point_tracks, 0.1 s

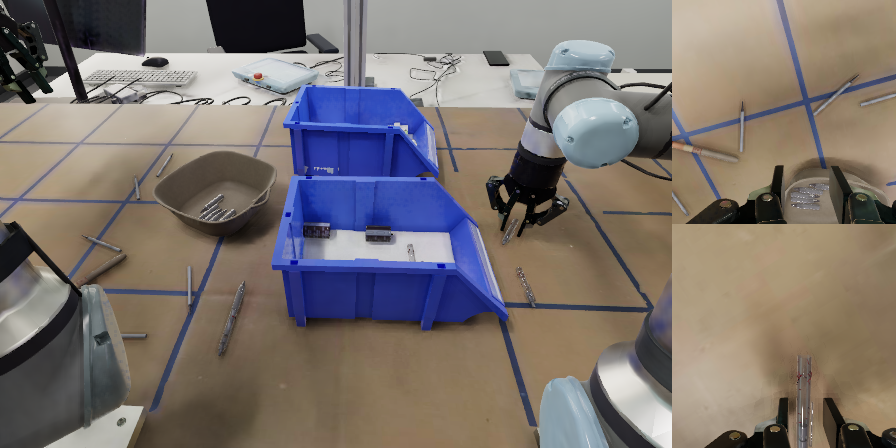R 333 5 719, 2 74 67, 83 36 -42, 27. L -504 -222 641, 24 73 64, 31 -68 67, 34. Camera 508, -2 -74 -67
0: (534.0, 173.7, 0.638)
1: (500.2, 222.1, 0.729)
2: (525.9, 231.2, 0.709)
10: (-24.7, 14.1, 0.565)
11: (48.5, 84.6, 0.659)
12: (21.9, 98.9, 0.623)

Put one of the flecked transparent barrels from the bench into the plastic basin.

0: (533.2, 175.6, 0.640)
1: (506.6, 226.2, 0.725)
2: (517.7, 230.1, 0.716)
10: (-24.7, 14.2, 0.565)
11: (48.4, 84.6, 0.659)
12: (22.0, 98.9, 0.623)
